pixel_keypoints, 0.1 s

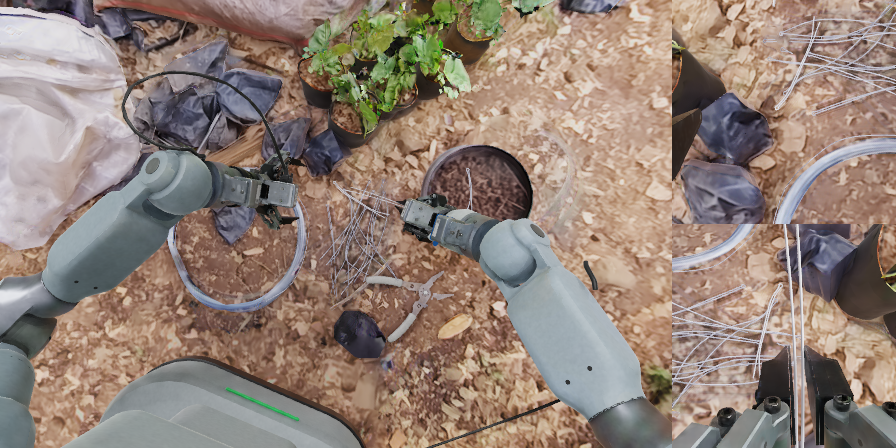R 129 -39 961, -47 -28 84, 31 -94 -14, 8. L -67 -63 942, 57 -1 82, -14 98 11, 101. Camera 1190, 0 -12 -99

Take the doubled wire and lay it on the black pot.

R621488495579471495582457496 L419448507462496501465402503
